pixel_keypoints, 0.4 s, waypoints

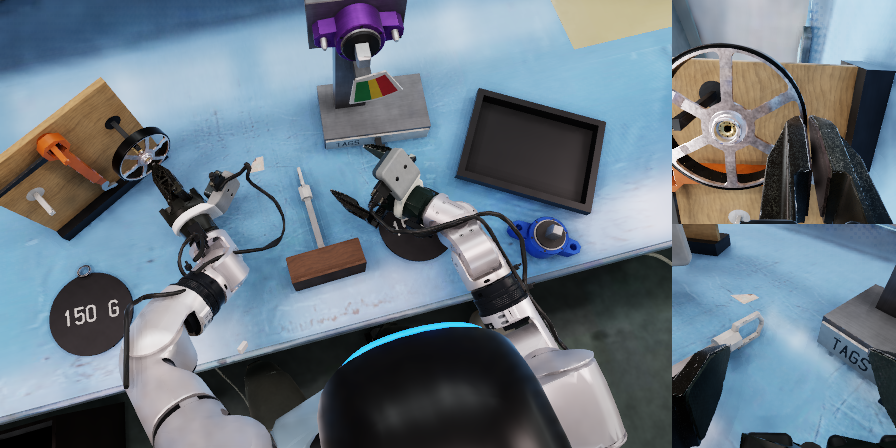R 27 -80 712, -79 -45 42, 56 -80 20, 82. L -266 -81 703, -60 -77 23, 4 25 97, 3. Camera 720, 0 -28 -96

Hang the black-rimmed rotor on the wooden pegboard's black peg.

L360501505321413503316406509
